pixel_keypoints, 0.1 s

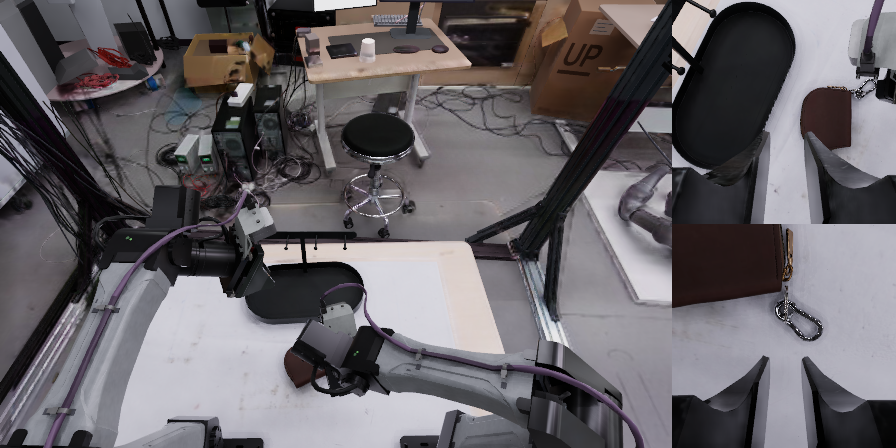R 16 311 710, -11 30 95, 96 -21 18, 22. L -125 95 646, 76 12 64, 43 64 -63, 24. Camera 809, -1 -65 -76

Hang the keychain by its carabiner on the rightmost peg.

R517743502501733504518726501 L379573524449593499445568494
